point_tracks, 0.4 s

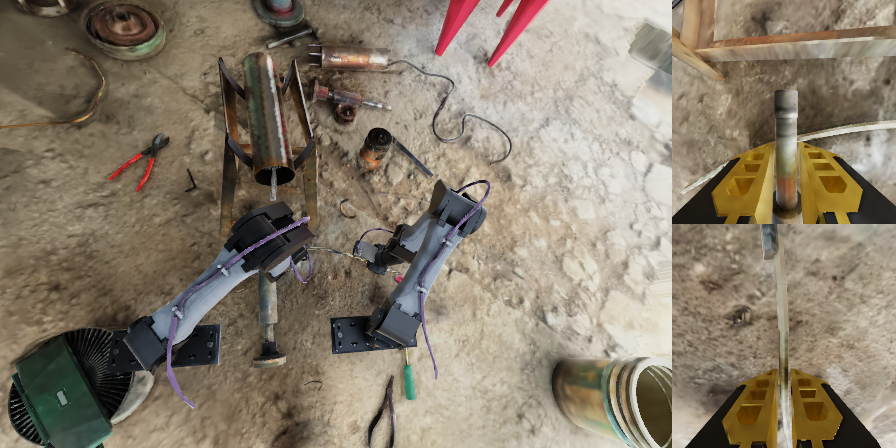R 122 137 1025, -35 24 90, 35 -86 37, 8. L -234 107 950, -39 -13 91, 92 1 39, 19. Camera 1025, 18 -35 -92
0: (387.0, 257.6, 0.917)
1: (368.7, 265.7, 1.020)
2: (371.1, 258.5, 1.031)
10: (272.5, 265.2, 0.841)
11: (271.9, 255.7, 0.958)
12: (260.1, 256.1, 0.943)

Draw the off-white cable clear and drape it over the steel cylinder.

0: (417.4, 256.2, 0.930)
1: (396.0, 263.9, 1.033)
2: (397.5, 259.0, 1.041)
10: (275.2, 259.7, 0.833)
11: (271.4, 247.9, 0.945)
12: (265.2, 248.2, 0.938)
